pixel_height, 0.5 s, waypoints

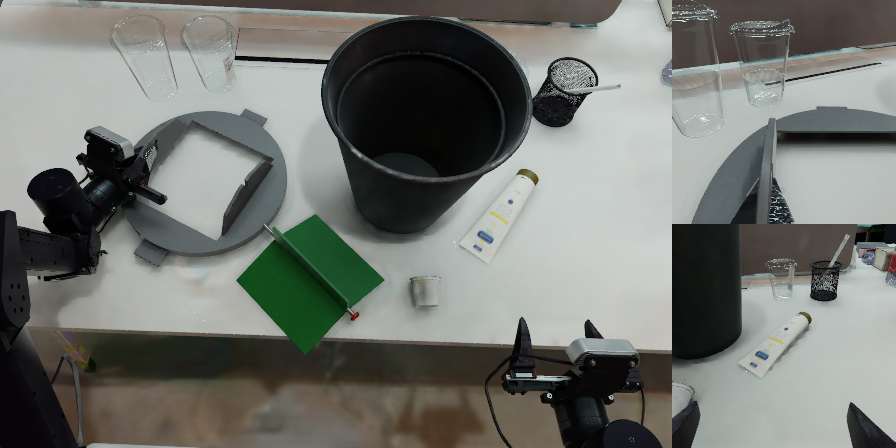R 311 667 172, 0 18 98, 100 6 -1, 87. L -300 732 495, 46 15 88, 89 1 -46, 6. Camera 793, 2 90 44, 100 -2 0

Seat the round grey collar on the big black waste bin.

R557329126500500500501 L150147068502501499494
